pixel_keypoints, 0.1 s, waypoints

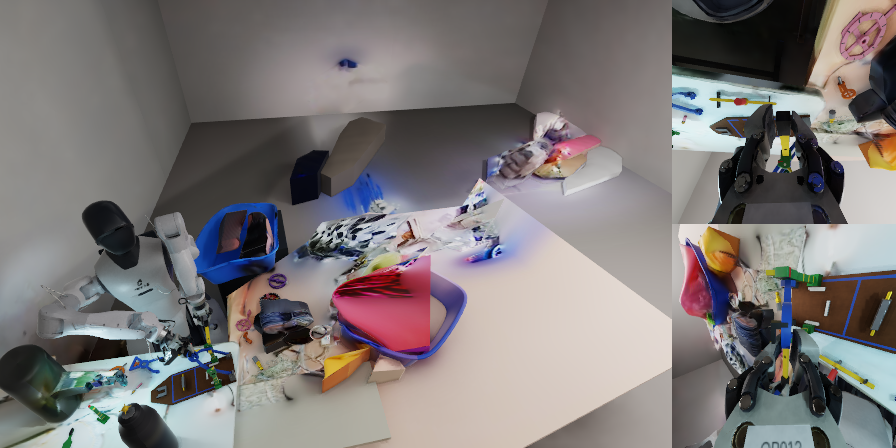R -653 581 1527, 69 62 38, -71 68 18, 11. L -673 504 1742, 6 83 56, 93 -25 28, 21. Camera 1658, 0 -78 -62

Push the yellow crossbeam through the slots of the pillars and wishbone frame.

R334671501358688501356693499 L365625493373648491369650494
